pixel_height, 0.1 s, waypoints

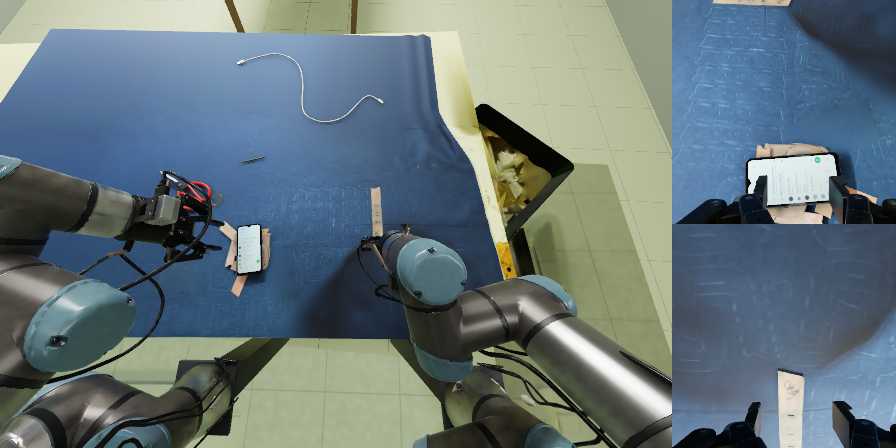R 114 553 117, 0 94 34, -100 0 1, 61. L -294 462 109, 34 94 2, 5 0 -100, 54. Camera 640, -3 96 28, 100 3 0

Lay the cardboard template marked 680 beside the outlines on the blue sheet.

done
